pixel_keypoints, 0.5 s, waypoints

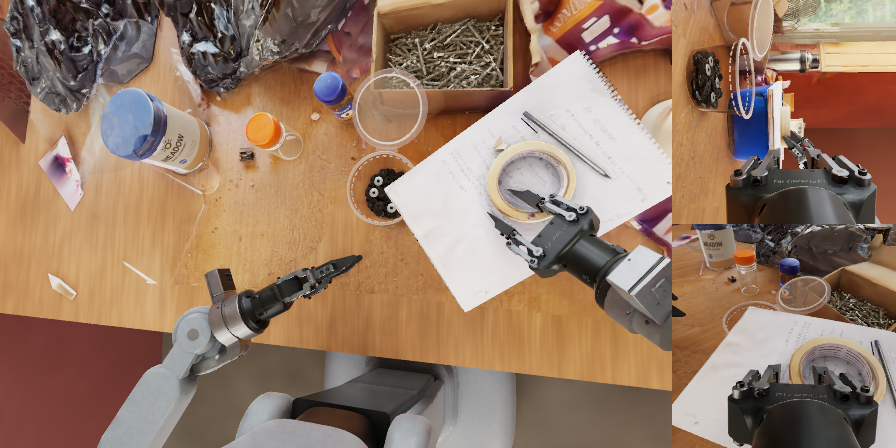R 224 -26 559, -34 -46 82, 62 -76 -17, 37. L 24 52 618, 84 -47 -26, -33 -8 -94, 30. Camera 732, -34 -8 -94

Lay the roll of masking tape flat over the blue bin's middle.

R766557418665510433699453430 L451603500511552500521552500
